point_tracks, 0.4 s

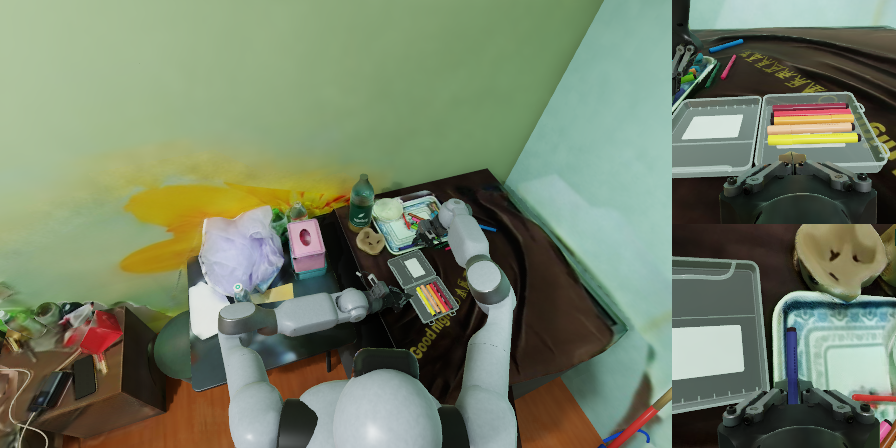R 319 85 1420, -27 39 88, -30 -90 31, 11. L 282 268 1272, 79 5 62, 40 72 -56, 1. Camera 1187, 0 -62 -78
0: (428.3, 234.0, 1.315)
1: (414.9, 248.2, 1.415)
2: (412.1, 241.2, 1.425)
10: (390.0, 299.4, 1.198)
11: (413.9, 299.0, 1.266)
12: (410.9, 294.1, 1.278)

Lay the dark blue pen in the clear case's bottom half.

0: (432.3, 232.6, 1.272)
1: (417.7, 246.7, 1.373)
2: (416.2, 240.7, 1.382)
10: (389.6, 300.1, 1.200)
11: (413.4, 299.9, 1.268)
12: (410.4, 294.9, 1.280)
